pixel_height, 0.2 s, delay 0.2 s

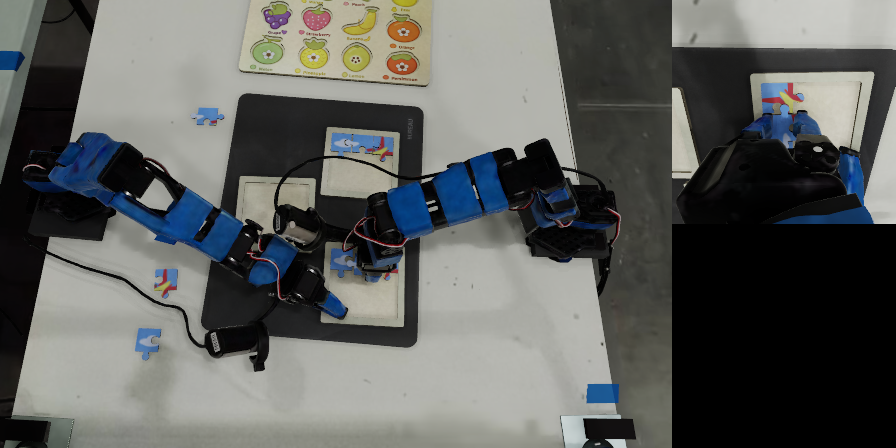R 60 659 179, 1 100 1, -7 1 -100, 26. L 18 653 113, 77 50 -39, -45 87 22, 2. Camera 681, 2 94 33, 100 -2 0

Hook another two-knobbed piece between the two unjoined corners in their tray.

R371261023500500501494 L340310020500500500499
